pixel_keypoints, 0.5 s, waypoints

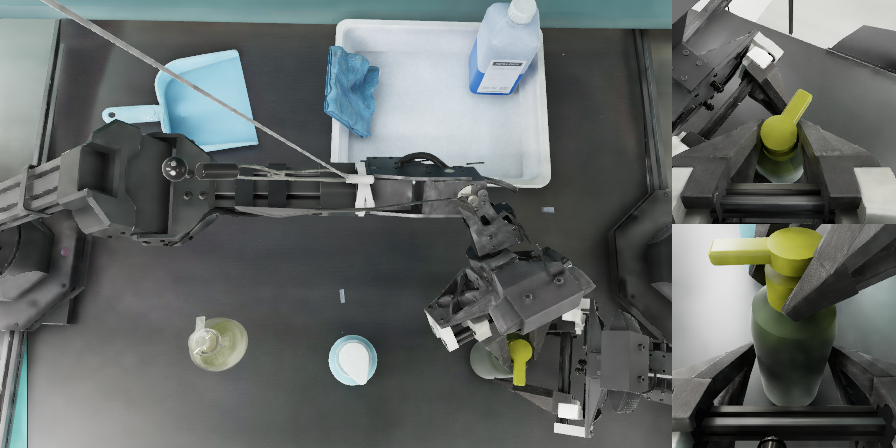R 203 158 717, -90 -2 44, 15 -95 26, 52. L 199 143 651, 37 85 37, -90 43 -9, 24. Camera 803, -1 -26 -97

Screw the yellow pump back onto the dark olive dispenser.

R778715500666751498671645502 L651564515653718512705677517
